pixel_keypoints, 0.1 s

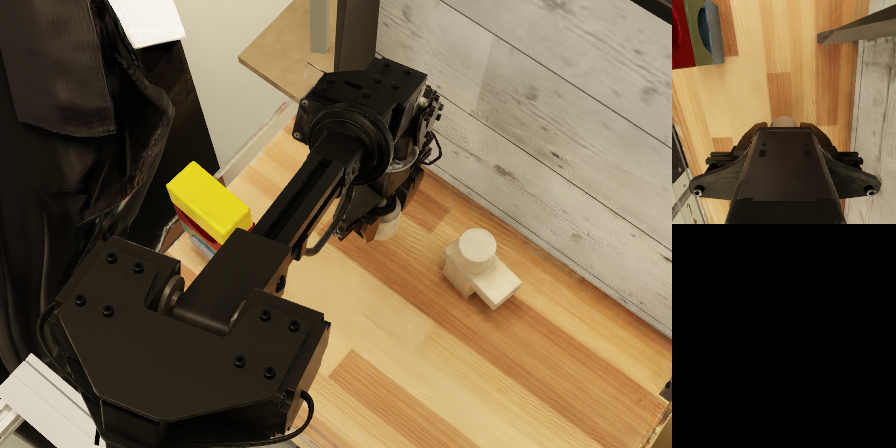R 34 -11 762, -3 43 90, 68 -65 33, 28. Camera 770, 0 -40 -91

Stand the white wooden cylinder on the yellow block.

R501313431483467446519412441
